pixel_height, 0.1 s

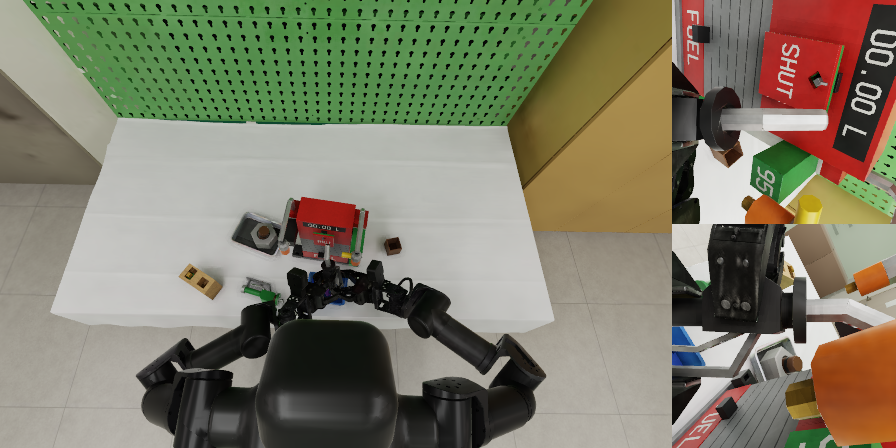R 20 1083 293, -85 38 38, 50 32 81, 56. L -2 1032 297, 50 44 74, 86 -36 -37, 28. Camera 1249, 2 91 42, 100 -2 0

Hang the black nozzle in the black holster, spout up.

R336281167500500500521 L330275217500500500472
